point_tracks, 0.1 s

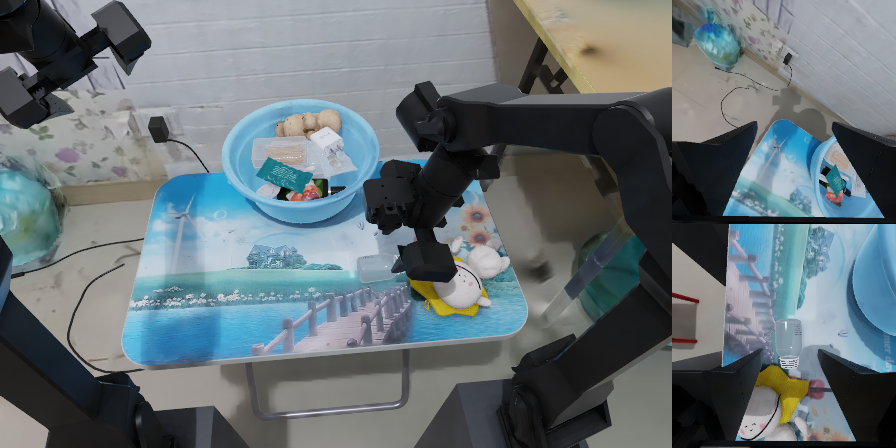R 83 35 617, -33 61 72, -12 -78 61, 64. L -325 -185 579, -13 8 99, 77 -61 15, 86. Camera 578, -1 -61 -79
0: (434.4, 192.6, 0.531)
1: (399.7, 272.5, 0.592)
2: (387.6, 225.2, 0.643)
10: (49.0, 44.3, 0.460)
11: (129.6, 66.2, 0.587)
12: (62.8, 110.4, 0.571)

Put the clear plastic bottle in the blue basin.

0: (425.1, 214.4, 0.563)
1: (388.9, 288.0, 0.621)
2: (377.8, 241.7, 0.672)
10: (48.9, 44.2, 0.460)
11: (129.6, 66.0, 0.587)
12: (62.6, 110.3, 0.571)
